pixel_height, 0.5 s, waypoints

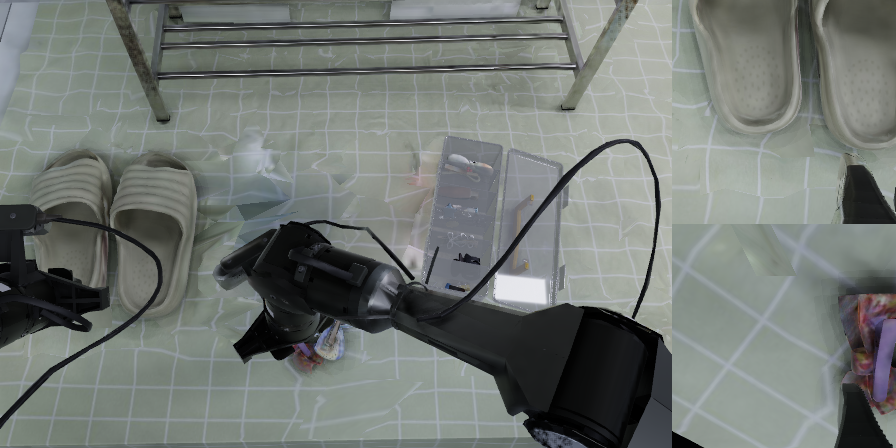R -48 704 204, -2 100 0, 81 1 58, 27. L -288 594 226, -1 86 50, 100 -1 2, 20. Camera 761, 0 89 45, 100 0 0

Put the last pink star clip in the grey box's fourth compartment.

R294342017498500495501 L063286168500500500499
